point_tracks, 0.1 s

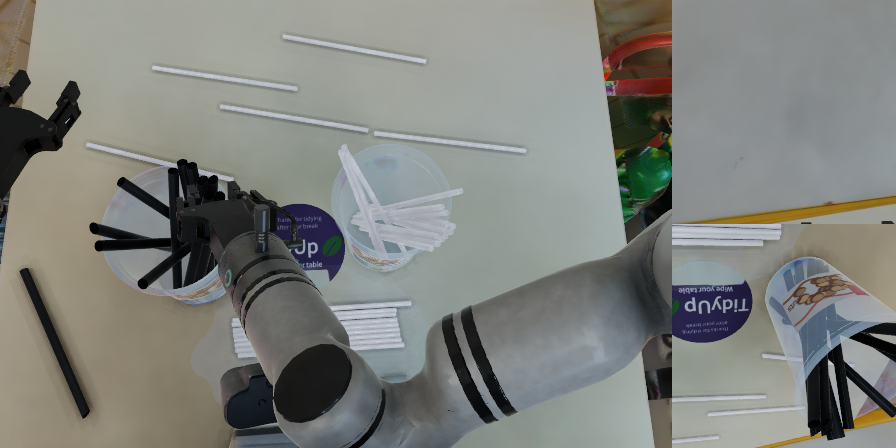R -114 -25 646, -37 -41 83, -93 11 -36, 34. L -306 -138 718, 25 -80 54, 97 22 -12, 53. Camera 849, 0 -29 -96
0: (248.4, 254.5, 0.545)
1: (242.7, 194.6, 0.655)
2: (185.8, 200.2, 0.636)
10: (-18.0, 180.2, 0.653)
11: (75.1, 99.1, 0.714)
12: (11.1, 85.0, 0.723)

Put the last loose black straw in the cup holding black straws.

0: (270.5, 235.8, 0.538)
1: (264.6, 184.4, 0.651)
2: (204.8, 189.0, 0.632)
10: (-25.0, 202.9, 0.650)
11: (61.0, 124.3, 0.722)
12: (16.9, 116.0, 0.728)
